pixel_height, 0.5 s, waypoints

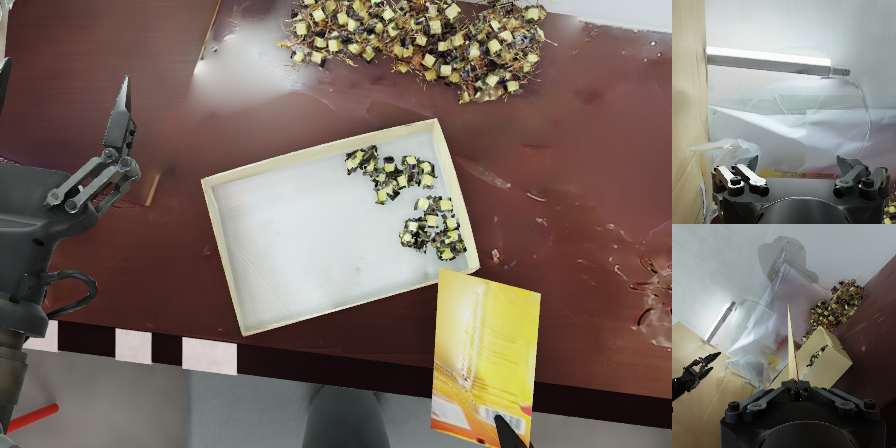R 149 608 -156, -46 7 88, 54 81 22, 2. L -200 480 130, 15 25 96, 99 0 -15, 89. Camera 708, 0 100 4, 100 0 0

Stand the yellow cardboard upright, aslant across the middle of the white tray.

R436351145518469432498
